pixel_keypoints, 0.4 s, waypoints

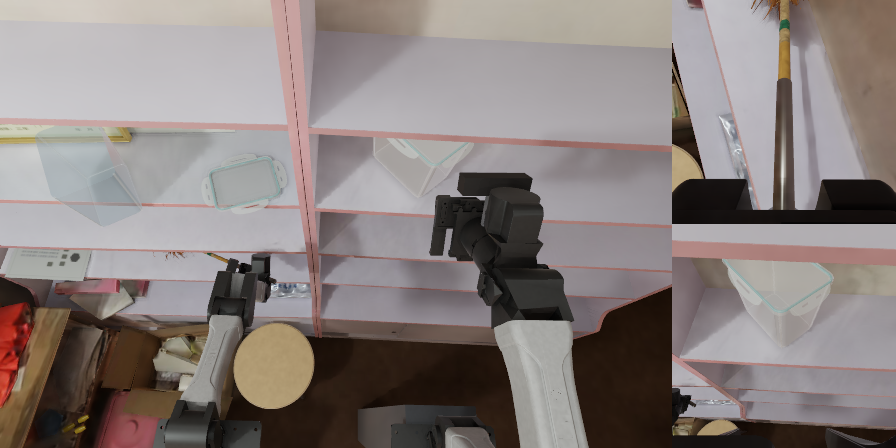R 212 17 691, -2 -42 91, 100 0 2, 74. L -263 174 1378, -41 -14 90, 32 -95 0, 13. Camera 1465, 2 -43 -90

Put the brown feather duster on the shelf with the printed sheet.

R644568500 L434591500427573501426580500
